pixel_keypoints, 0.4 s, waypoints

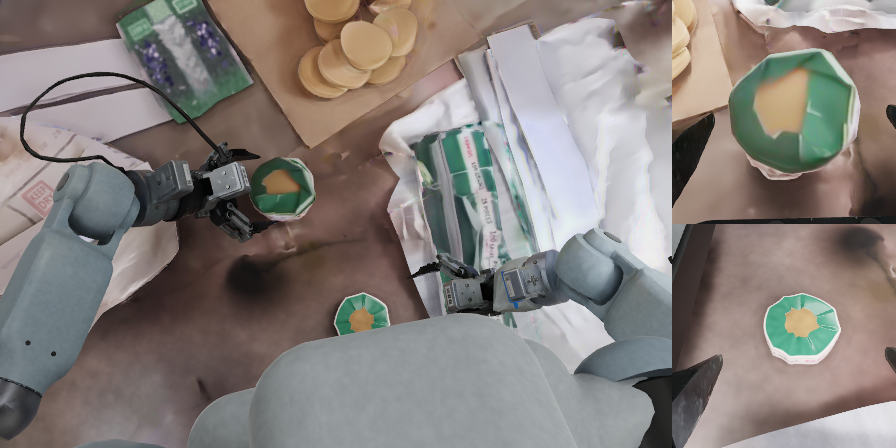R 122 134 1319, -75 26 61, -20 -97 16, 101. L -101 -52 1291, 68 -8 73, 28 95 -15, 101. Camera 1429, 0 -16 -99

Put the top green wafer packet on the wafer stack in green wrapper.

R644606500587688500570572500 L384453523455502521434392521
